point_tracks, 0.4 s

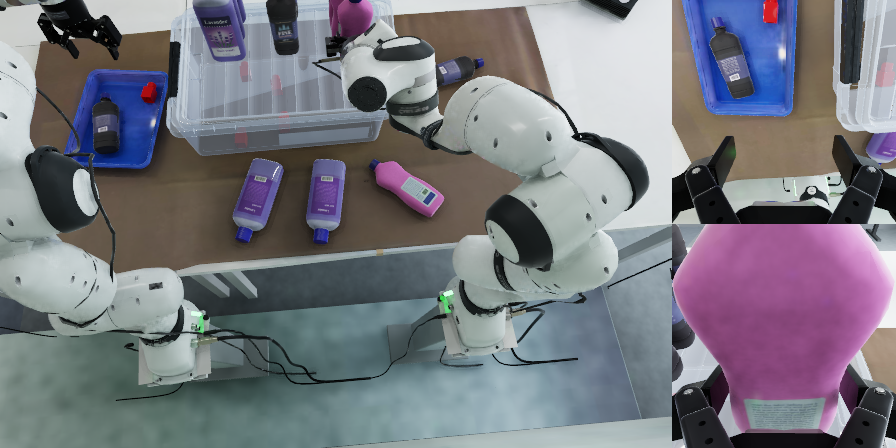R 45 -457 1040, -4 -65 76, 100 -6 -1, 80. L -541 -378 977, -2 40 92, 100 4 0, 87. Camera 1110, -1 -35 -94
0: (358.5, 52.1, 0.949)
1: (334.1, 36.1, 1.040)
2: (375.4, 33.3, 1.039)
10: (68.1, 12.1, 0.867)
11: (121.0, 58.1, 0.977)
12: (73.6, 56.1, 0.977)

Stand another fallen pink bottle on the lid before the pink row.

0: (353.1, 50.0, 0.954)
1: (336.2, 32.4, 1.042)
2: (360.5, 30.5, 1.043)
